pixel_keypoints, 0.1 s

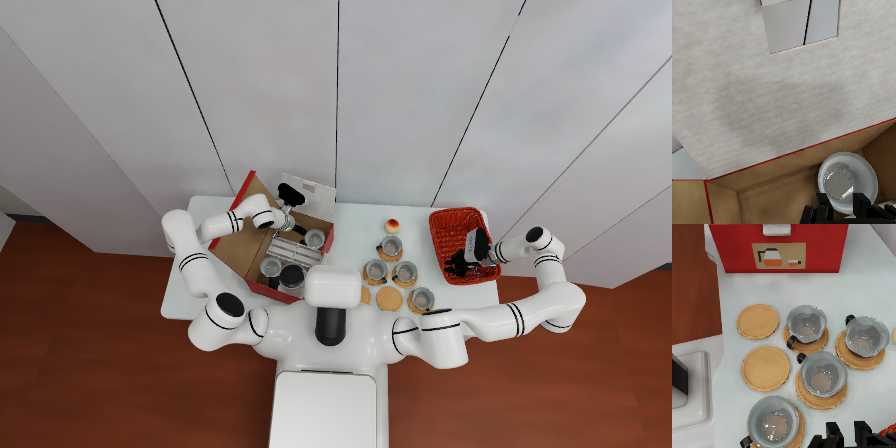R 360 136 1238, -49 28 83, 25 -86 44, 17. L -124 15 1353, 24 13 96, 79 55 -27, 26. Camera 1355, 1 -46 -89

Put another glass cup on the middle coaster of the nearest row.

R641552500611573498612553502 L458502533475516529463503531
